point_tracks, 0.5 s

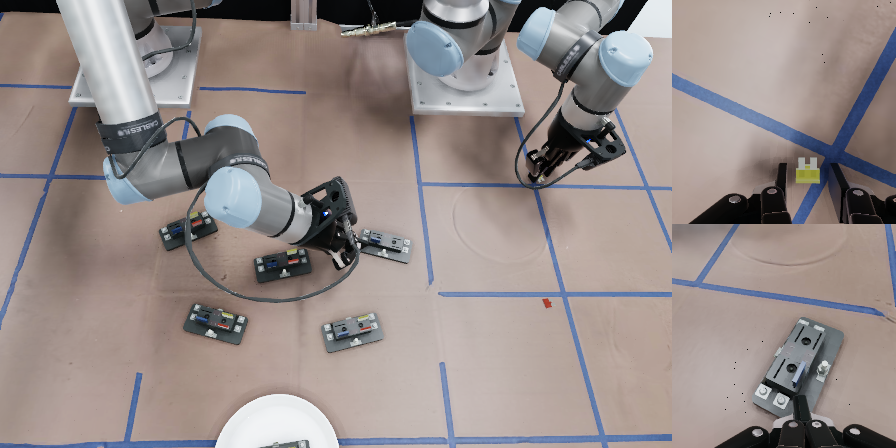R 44 37 881, 62 25 74, 23 85 -47, 0. L 422 -105 996, -5 50 87, -90 36 -26, 32. Camera 798, 6 -50 -86
0: (317.5, 228.4, 0.792)
1: (358.9, 239.4, 0.886)
2: (361.6, 249.0, 0.877)
10: (567.8, 135.1, 0.892)
11: (530.5, 177.4, 0.989)
12: (550.4, 169.1, 1.003)

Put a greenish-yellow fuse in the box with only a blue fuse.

0: (317.5, 228.3, 0.792)
1: (358.9, 239.2, 0.886)
2: (361.7, 248.9, 0.876)
10: (567.7, 135.3, 0.892)
11: (536.6, 175.0, 0.994)
12: (544.2, 171.8, 0.999)
